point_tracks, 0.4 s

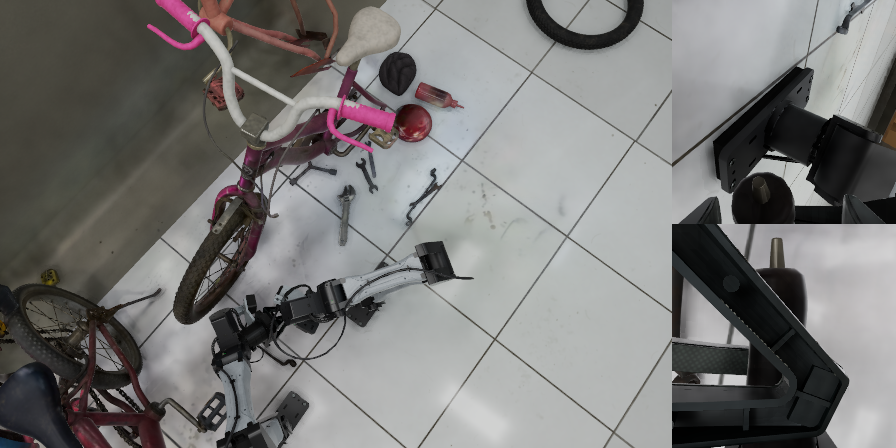R -96 260 1272, -37 39 84, 36 -77 52, 22. L -134 247 1272, 73 -39 56, 20 -66 -72, 44. Camera 1420, -1 -23 -97
0: (315.6, 308.2, 1.171)
1: (297.8, 325.5, 1.261)
2: (304.0, 311.9, 1.283)
10: (250.9, 337.2, 1.204)
11: (288.6, 307.7, 1.248)
12: (285.8, 319.9, 1.295)

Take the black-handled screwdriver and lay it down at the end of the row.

0: (315.7, 307.1, 1.170)
1: (299.5, 321.0, 1.266)
2: (302.4, 314.6, 1.276)
10: (245.2, 341.1, 1.195)
11: (283.5, 311.3, 1.239)
12: (280.6, 323.6, 1.286)
